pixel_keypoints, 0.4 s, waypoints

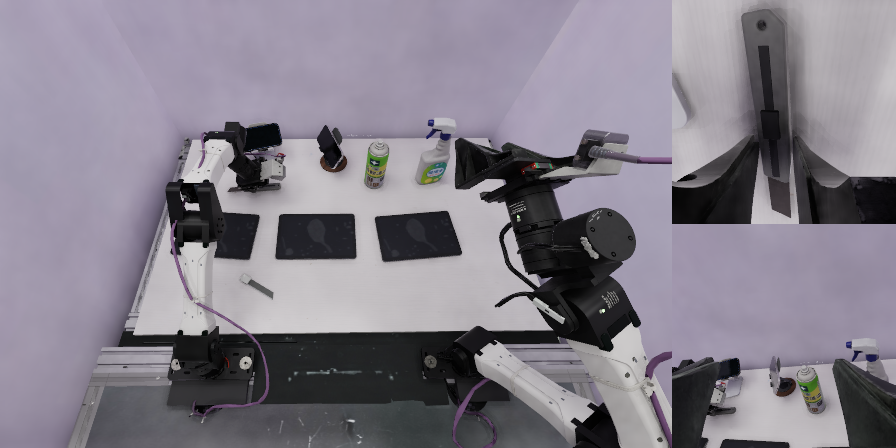R 233 -118 484, -13 -96 26, 93 -3 37, 87. L -266 -125 1054, 33 32 89, 5 93 -35, 24. Camera 857, 0 -52 -86

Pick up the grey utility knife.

R674497500 L399422513420451516420443508
